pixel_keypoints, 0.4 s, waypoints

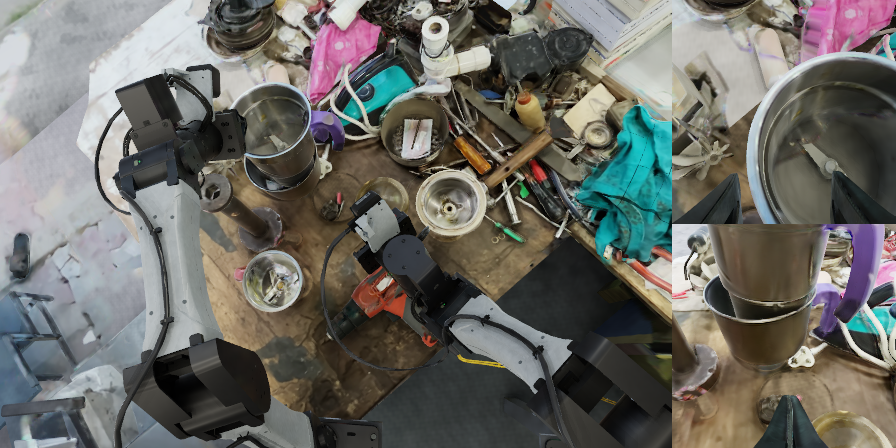R 34 -18 784, -54 -60 59, 76 -64 4, 0. L -172 -158 752, 19 -43 88, 97 -5 -23, 44. Camera 937, -17 -25 -95

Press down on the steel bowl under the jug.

R535529542485470524493459525 L349385502405351500367357503
